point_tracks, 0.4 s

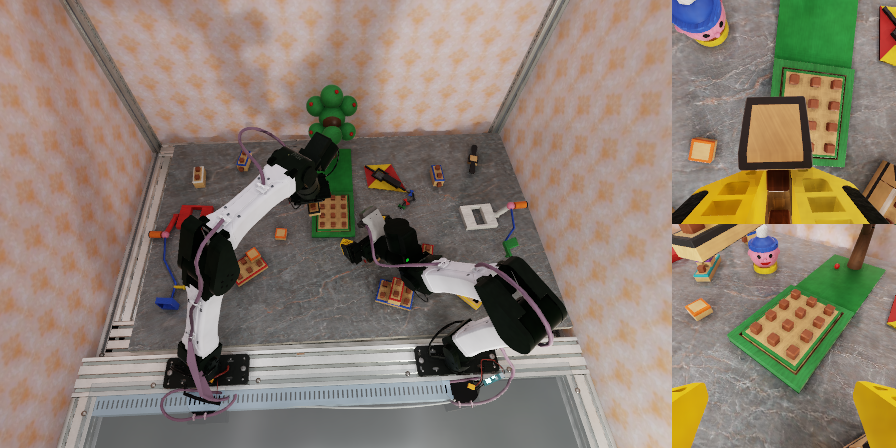R 64 22 990, -57 -35 74, 77 -54 34, 93. L -64 -76 974, 3 13 99, 99 -17 -1, 13. Camera 956, 0 -52 -85
0: (390.2, 250.6, 0.901)
1: (343.7, 244.1, 0.971)
2: (375.3, 221.1, 1.009)
10: (306.5, 184.5, 0.855)
11: (317.7, 194.0, 0.973)
12: (305.4, 196.1, 0.974)

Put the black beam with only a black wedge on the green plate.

0: (390.2, 250.7, 0.901)
1: (343.7, 244.1, 0.971)
2: (375.3, 221.1, 1.009)
10: (318.5, 175.7, 0.911)
11: (324.4, 188.2, 1.029)
12: (317.3, 188.7, 1.029)
